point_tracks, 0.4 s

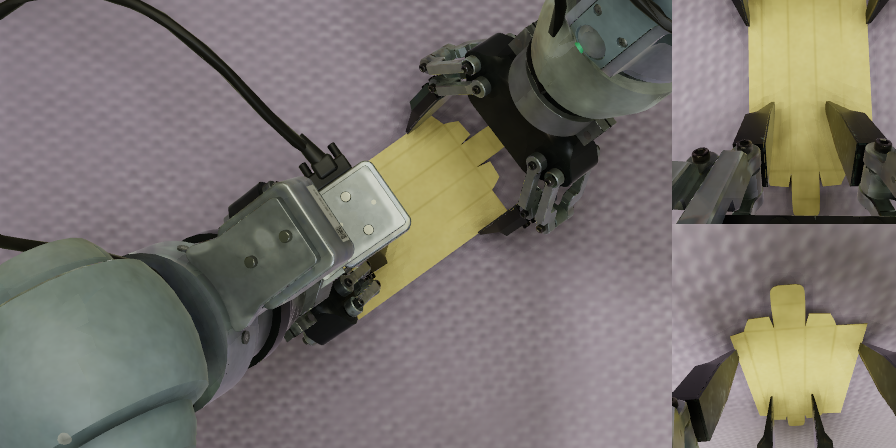R 73 -30 704, -34 33 88, 58 81 -8, 78. L 17 2 695, 39 -19 90, 57 82 -7, 33. Camera 706, 0 -9 -100
0: (546.0, 95.7, 0.598)
1: (405.4, 115.4, 0.708)
2: (495.6, 239.6, 0.700)
10: (279.2, 271.3, 0.587)
11: (386.5, 261.2, 0.693)
12: (338.3, 193.0, 0.697)

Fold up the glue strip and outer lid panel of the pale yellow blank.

0: (549.4, 88.8, 0.593)
1: (402.2, 103.2, 0.704)
2: (507.3, 247.0, 0.693)
10: (277.9, 275.1, 0.589)
11: (383.9, 265.2, 0.695)
12: (335.5, 197.0, 0.699)
